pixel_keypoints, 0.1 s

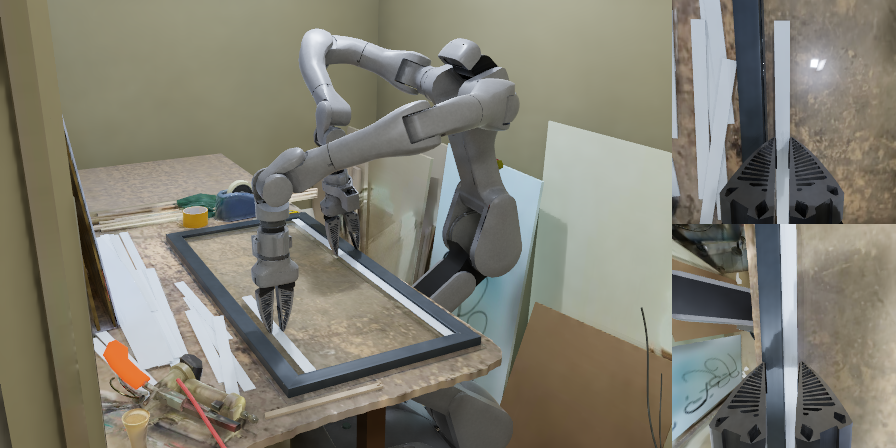R 28 69 2087, 13 91 40, -88 29 -37, 58. L -139 235 1650, 0 94 34, 90 -15 42, 22. Camera 816, 0 -94 -34

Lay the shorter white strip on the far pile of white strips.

R505479500522528501497542499 L439576499448645498433649500
